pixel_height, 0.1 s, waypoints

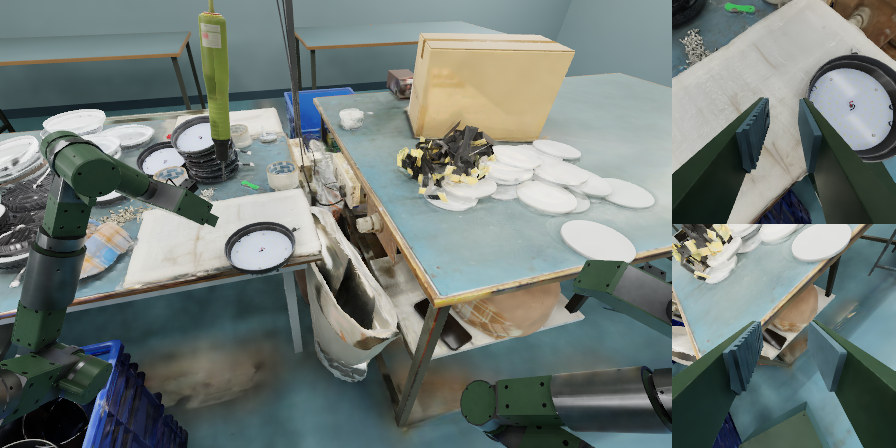R 416 409 319, 15 70 70, 86 26 -45, 41. L -276 428 534, 29 81 51, 89 -4 -45, 26. Base. Head 0 40. Camera 522, 0 64 77, 100 0 0

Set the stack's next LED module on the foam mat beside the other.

R597295112501500501499 L205218094500499500499 B500500500 E500499
